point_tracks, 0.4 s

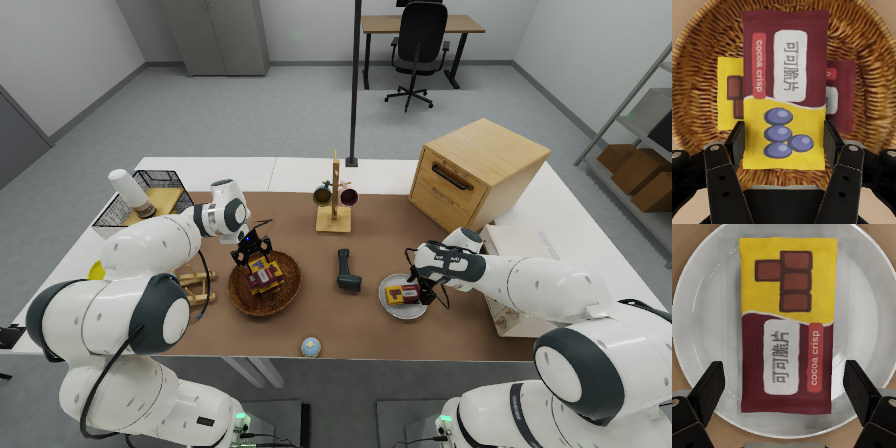R 286 257 1017, -30 66 69, -10 -74 67, 87. L -288 154 1012, 17 82 55, -84 41 -36, 66. Camera 964, -1 -65 -76
0: (429.5, 275.6, 0.935)
1: (416.6, 305.9, 0.981)
2: (408.3, 280.1, 1.053)
10: (247.8, 239.9, 0.946)
11: (247.9, 270.6, 0.996)
12: (269.5, 259.9, 1.027)

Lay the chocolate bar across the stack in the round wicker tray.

0: (430.2, 275.8, 0.935)
1: (416.7, 305.9, 0.983)
2: (408.4, 279.7, 1.053)
10: (247.1, 240.1, 0.948)
11: (252.0, 268.1, 1.006)
12: (263.6, 262.5, 1.023)
